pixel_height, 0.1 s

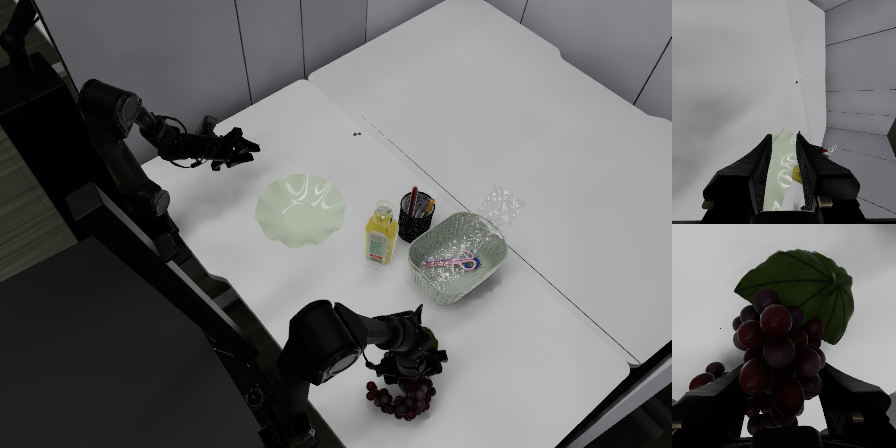R 158 1211 445, 13 99 5, 98 -13 17, 65. L -215 1139 996, 78 52 34, 52 -85 10, 30. Camera 1259, 0 83 56, 100 0 0

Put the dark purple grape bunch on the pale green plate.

R399358086498482502459 L251152120500500500499
